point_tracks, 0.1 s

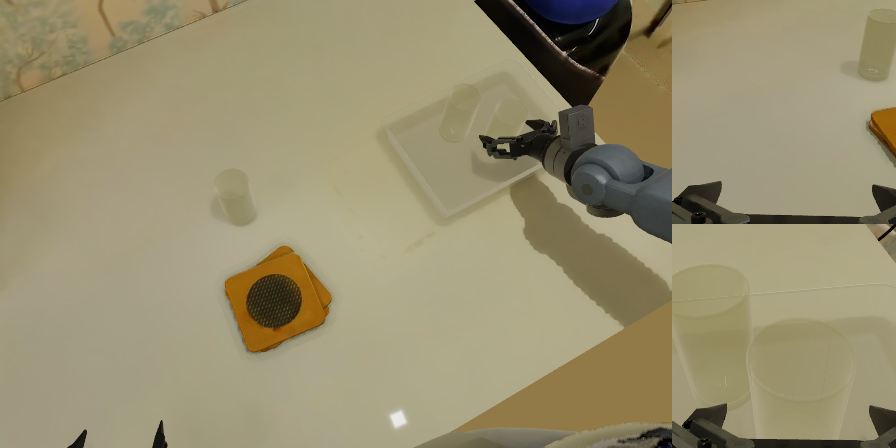R 328 -186 1081, -27 -39 88, 94 -32 15, 99. L -296 282 769, -9 -49 87, 99 -11 4, 103. Camera 971, 0 -41 -91
0: (538.7, 145.2, 0.975)
1: (475.2, 138.2, 1.072)
2: (529.2, 120.6, 1.090)
10: (100.0, 505.2, 0.665)
11: (168.6, 419.8, 0.771)
12: (79.9, 430.5, 0.766)

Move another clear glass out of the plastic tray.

0: (536.9, 143.0, 0.979)
1: (473.8, 136.1, 1.076)
2: (527.9, 118.5, 1.093)
